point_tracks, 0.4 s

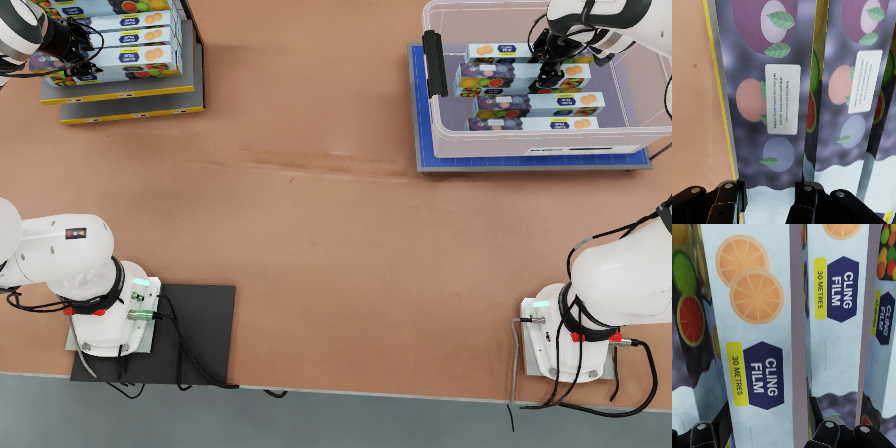R 500 -378 1213, -22 34 91, 0 94 -35, 64. L -576 -392 1139, 25 6 97, -11 -99 9, 37. Camera 1142, 0 -33 -94
0: (561.6, 44.5, 1.103)
1: (528.7, 63.3, 1.228)
2: (533.3, 90.5, 1.198)
10: (55.6, 39.6, 1.023)
11: (95.9, 49.8, 1.141)
12: (97.5, 72.7, 1.136)

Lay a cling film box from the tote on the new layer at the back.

0: (560.2, 44.6, 1.106)
1: (527.6, 62.5, 1.230)
2: (532.0, 89.8, 1.202)
10: (56.7, 39.1, 1.030)
11: (97.1, 56.6, 1.147)
12: (97.6, 64.6, 1.145)
